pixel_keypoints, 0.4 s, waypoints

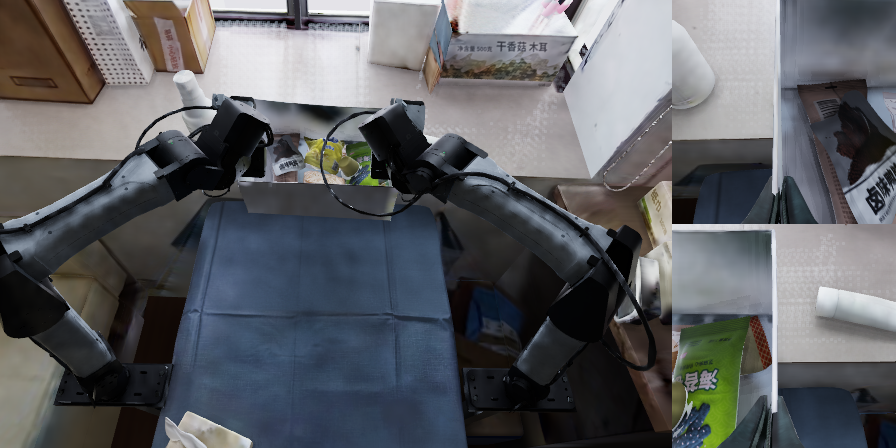R 114 -136 775, 3 -34 94, 100 5 -2, 3. L -171 -142 772, 1 -34 94, 100 6 1, 4. Camera 739, 2 -53 -85

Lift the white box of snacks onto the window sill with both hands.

R559348612549343598557342598 L406340619425336604416336605
